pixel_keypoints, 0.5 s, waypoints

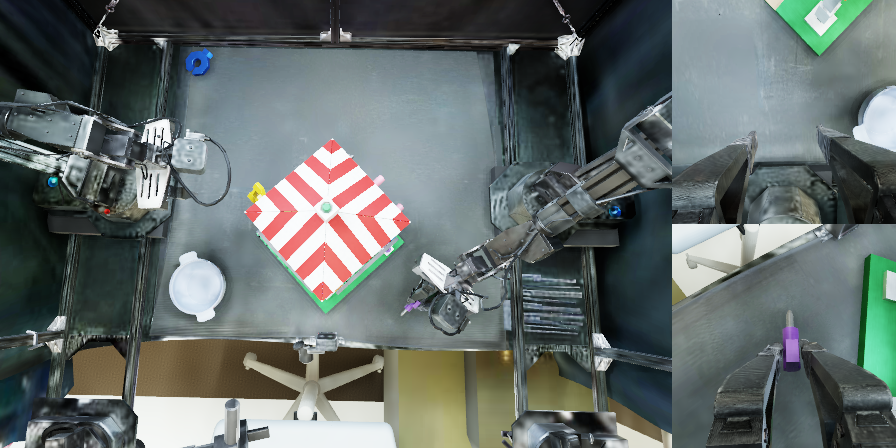R 168 168 849, -55 54 63, -77 -63 -14, 12. L -271 -83 747, 34 17 92, -2 98 -18, 47. Camera 935, 0 -18 -98

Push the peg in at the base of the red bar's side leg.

R610556466578585497571583493 L307403500356462500359407501
